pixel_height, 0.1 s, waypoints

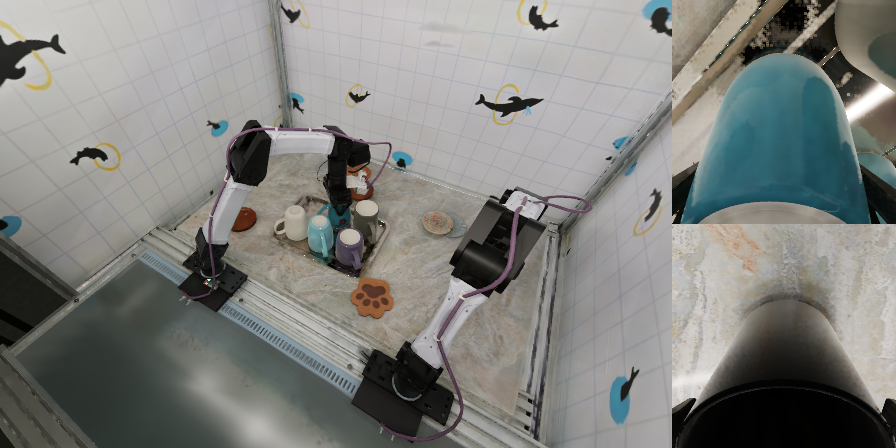R 409 703 470, 0 100 -1, 75 0 -66, 96. L 3 703 717, 0 100 -1, 29 -1 -96, 71. Camera 783, 0 74 67, 100 0 0

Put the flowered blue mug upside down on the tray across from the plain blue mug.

R485268080499500501469 L337206080500500500521
